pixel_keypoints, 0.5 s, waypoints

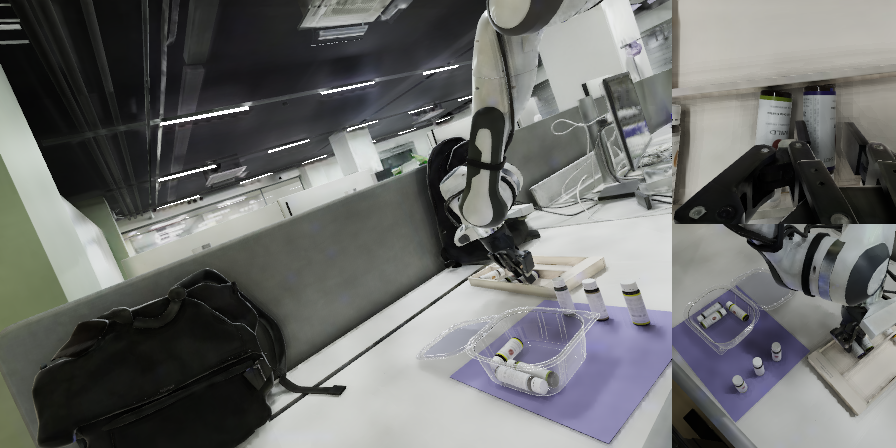R 502 142 878, 62 77 11, 21 -3 -98, 30. Camera 388, -37 -93 -6

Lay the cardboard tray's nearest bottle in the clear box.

R661528503679578507695582499
